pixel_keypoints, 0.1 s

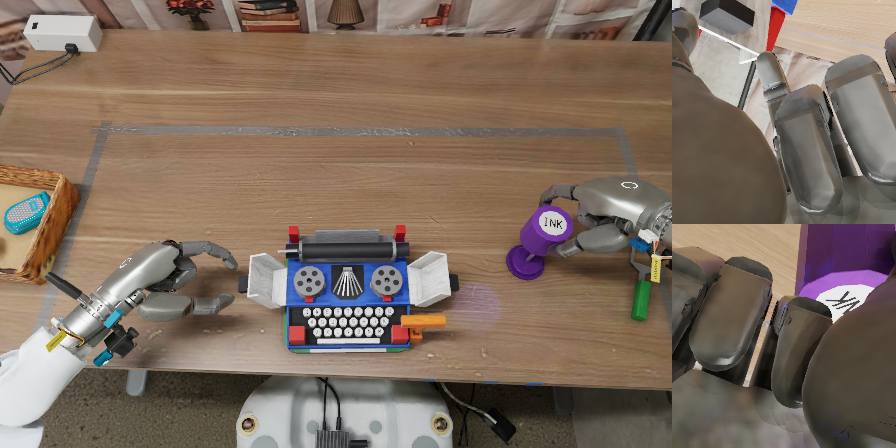R 338 10 740, -16 42 89, -2 90 -43, 58, tips -70 -130 232, -67 -203 233, -30 -138 134, -6 -138 134, 8 -149 123. L -159 86 702, 80 25 54, -1 -90 43, 40, tips -68 140 222, -67 191 223, -35 150 122, -17 156 123, 5 158 114. Camera 778, -1 -44 -90

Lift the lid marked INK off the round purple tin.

R767418515713451509720504519t500500500 L310562500394557501391619498t500500500i500500500l500500500
